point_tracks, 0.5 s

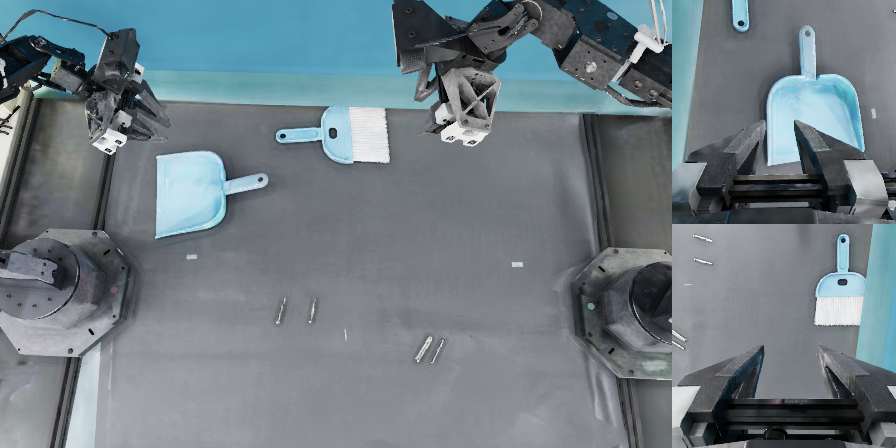R 113 -144 704, -41 34 85, -5 -94 35, 48. L -282 -153 879, 66 38 65, -1 87 -49, 26. Camera 881, -1 -34 -94
0: (481.5, 58.1, 0.602)
1: (425.9, 136.2, 0.692)
2: (420.3, 91.1, 0.715)
10: (91.6, 90.2, 0.802)
11: (159.9, 141.0, 0.868)
12: (164.6, 118.8, 0.890)

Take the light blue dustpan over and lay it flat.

0: (481.7, 58.1, 0.601)
1: (426.0, 136.2, 0.692)
2: (420.4, 91.0, 0.715)
10: (89.9, 86.2, 0.799)
11: (159.1, 136.4, 0.866)
12: (163.4, 113.7, 0.889)
